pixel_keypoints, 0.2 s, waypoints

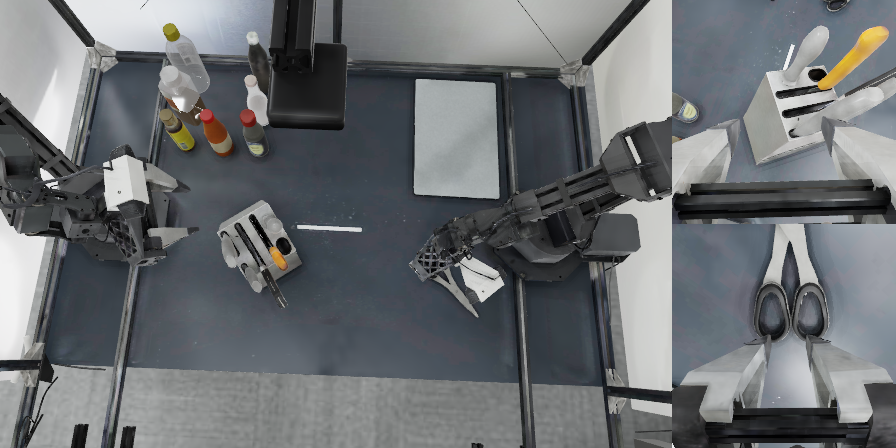R 218 73 1001, 0 26 97, -79 60 -16, 27. L -232 -20 710, 69 -3 73, 27 94 -21, 61. Camera 1037, 0 -26 -96

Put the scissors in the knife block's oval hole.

R612534510606543508592560509 L268482500355520499345442501
